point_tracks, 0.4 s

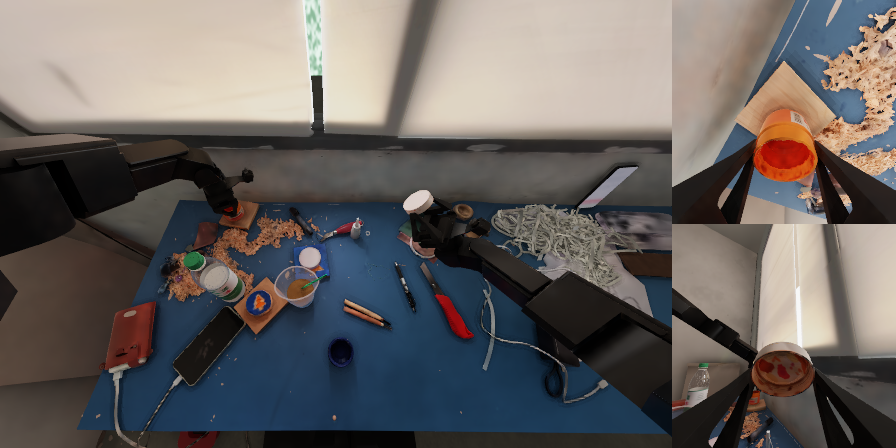R 190 -41 485, -67 -65 -36, 49 -75 44, 63. L -333 -54 670, -1 51 86, 52 74 -44, 60. Base. Camera 614, 1 -51 -86
0: (445.0, 238.9, 0.529)
1: (413.6, 219.7, 0.467)
2: (425.0, 193.5, 0.504)
10: (210.9, 180.5, 0.567)
11: (233.7, 216.0, 0.652)
12: (226.1, 198.2, 0.687)
base: (0.000, 0.000, 0.000)

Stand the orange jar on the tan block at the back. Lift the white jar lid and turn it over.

0: (445.1, 238.9, 0.529)
1: (416.6, 212.8, 0.476)
2: (422.3, 199.7, 0.495)
10: (211.2, 180.4, 0.567)
11: (235.3, 219.2, 0.647)
12: (225.1, 195.1, 0.694)
